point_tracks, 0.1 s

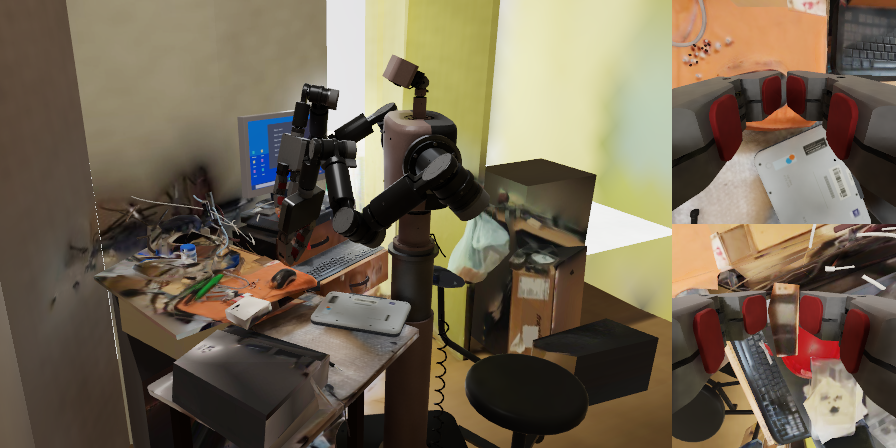R -188 -52 2141, -20 96 20, -50 -28 82, 23. L -144 114 1901, -21 77 61, 66 -35 67, 13. Camera 919, 0 -94 -34
0: (289.4, 176.5, 2.116)
1: (285.6, 211.0, 2.123)
2: (280.4, 207.8, 2.158)
10: (296.8, 231.3, 1.828)
11: (294.1, 258.1, 1.912)
12: (286.6, 262.2, 1.890)

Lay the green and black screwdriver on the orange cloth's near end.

0: (289.8, 176.0, 2.125)
1: (286.1, 210.4, 2.132)
2: (280.9, 207.3, 2.167)
10: (296.2, 230.5, 1.840)
11: (293.3, 256.9, 1.924)
12: (285.9, 261.0, 1.903)
